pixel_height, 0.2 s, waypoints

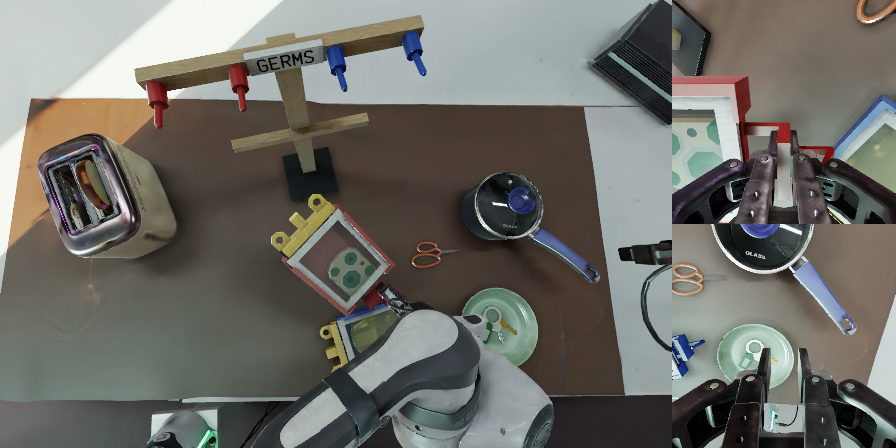R 485 439 20, 0 100 0, 100 0 8, 23. L 118 633 -51, -33 86 38, 64 50 -58, 12. Camera 763, 2 99 15, 100 -2 0

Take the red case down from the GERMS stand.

R637254324500500500501 L382281115489477488488
